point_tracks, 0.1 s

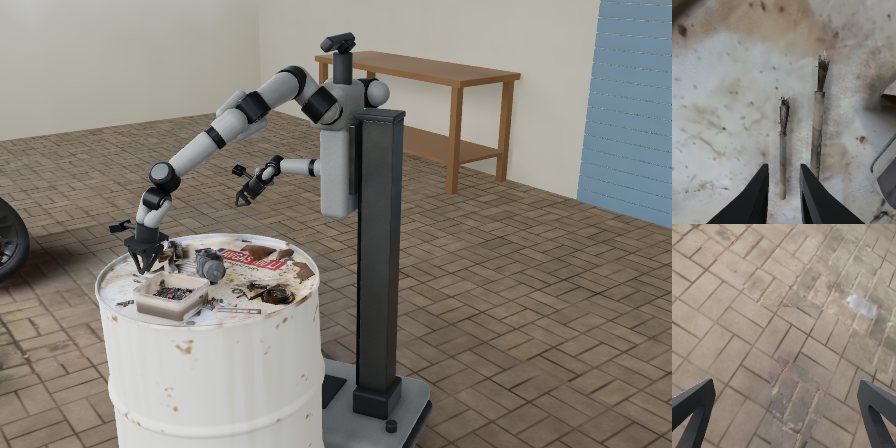R -364 -101 2843, -59 48 65, 40 -53 75, 89. L -494 116 1865, -18 88 43, 47 -31 83, 18. Base. Camera 794, 0 -94 -34
0: (259.3, 182.5, 2.765)
1: (236.6, 205.4, 2.802)
2: (250.3, 191.5, 2.884)
10: (147.6, 227.9, 1.813)
11: (149.6, 266.2, 1.881)
12: (139.4, 271.7, 1.849)
base: (0.000, 0.000, 0.000)

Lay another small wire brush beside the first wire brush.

0: (259.3, 182.5, 2.765)
1: (236.6, 205.4, 2.802)
2: (250.2, 191.5, 2.884)
10: (147.6, 228.7, 1.814)
11: (149.8, 266.9, 1.882)
12: (139.1, 272.4, 1.849)
